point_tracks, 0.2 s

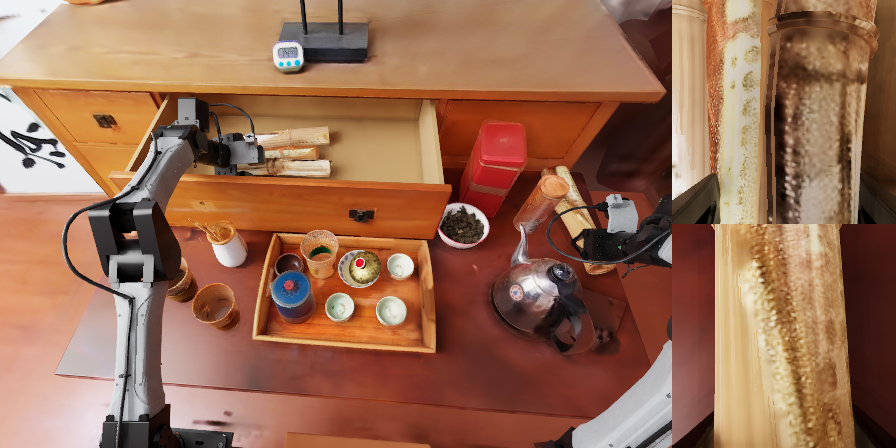R 574 42 791, 3 -2 100, 100 2 -3, 53. L -226 -158 898, 44 1 90, 10 99 -6, 65. Camera 698, -3 -56 -83
0: (631.8, 247.3, 0.672)
1: (572.2, 242.4, 0.793)
2: (605.2, 243.0, 0.790)
10: (213.2, 153.8, 0.790)
11: (249.8, 179.2, 0.895)
12: (247.1, 146.7, 0.900)

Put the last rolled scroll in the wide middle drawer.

0: (647.9, 237.5, 0.634)
1: (584.7, 234.1, 0.754)
2: (614.3, 234.1, 0.753)
10: (213.2, 153.8, 0.790)
11: (249.9, 179.3, 0.895)
12: (247.1, 146.5, 0.900)
